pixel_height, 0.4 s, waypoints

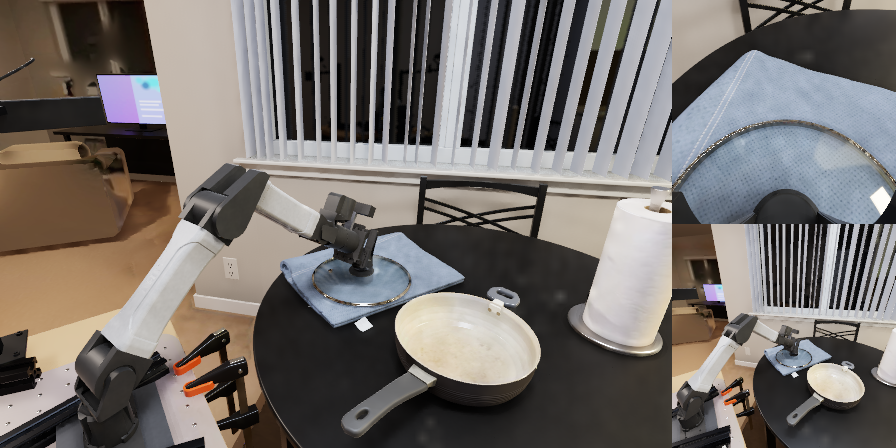R 64 500 884, 53 54 65, 78 -1 -63, 49. Camera 563, 0 40 92, 100 1 0

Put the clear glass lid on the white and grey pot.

R359251108494499505457
